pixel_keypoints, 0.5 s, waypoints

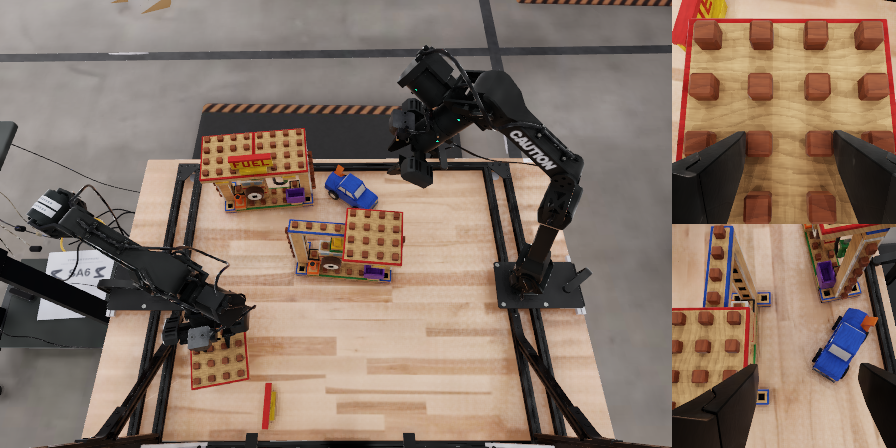R 117 -132 822, -53 33 78, 8 -90 43, 53. L -269 271 905, 10 81 58, -99 16 -5, 45. Camera 1050, -1 -42 -91

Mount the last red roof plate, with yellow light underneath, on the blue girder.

R600359500557424502557384498 L362556366383627377406604388
